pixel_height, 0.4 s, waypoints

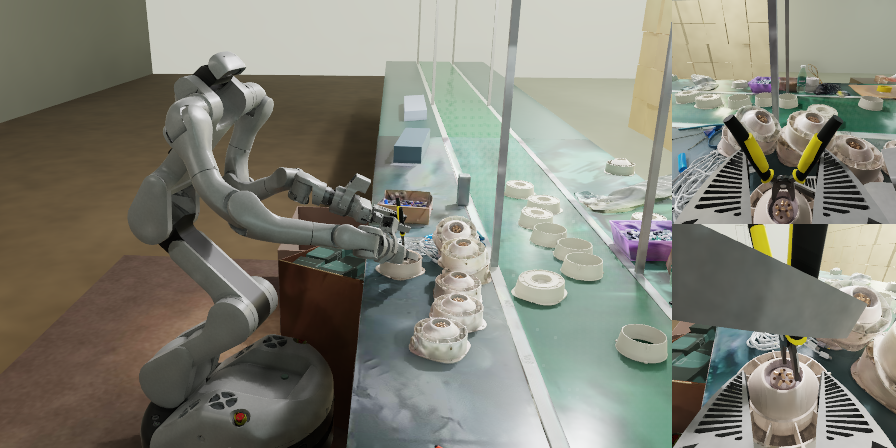R 205 772 1827, 36 46 81, 92 0 -40, 94. L 211 664 1828, 94 35 0, 0 0 -100, 94. Camera 824, 0 34 94, 100 0 0

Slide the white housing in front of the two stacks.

R401255052500500500476 L404224158500500500499
